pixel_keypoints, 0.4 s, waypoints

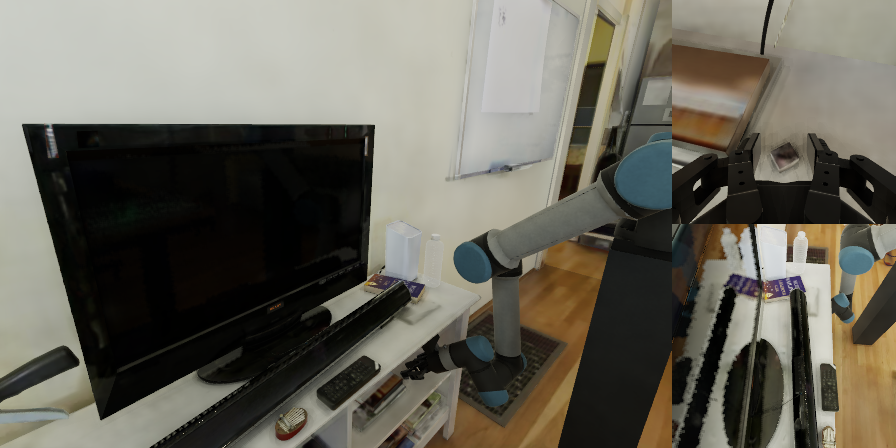R 254 514 1153, -66 48 57, 52 -26 82, 42. Camera 868, 0 -96 -29

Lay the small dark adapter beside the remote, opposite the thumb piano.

R598702523567730501570710513
